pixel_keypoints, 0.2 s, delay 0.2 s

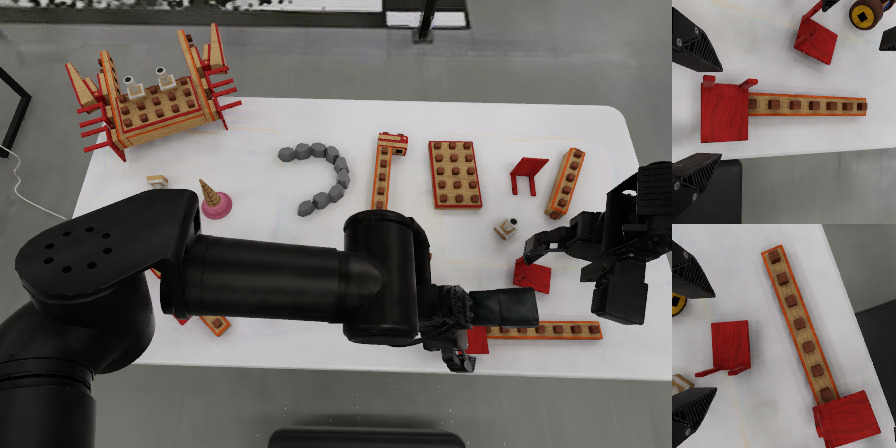R 374 75 676, 0 39 92, -95 -30 13, 85. L 219 183 665, 50 34 79, -1 92 -39, 79. Camera 740, 0 -39 -92

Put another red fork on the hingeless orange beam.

R751530523742579520679552519 L609646500632709498625615501
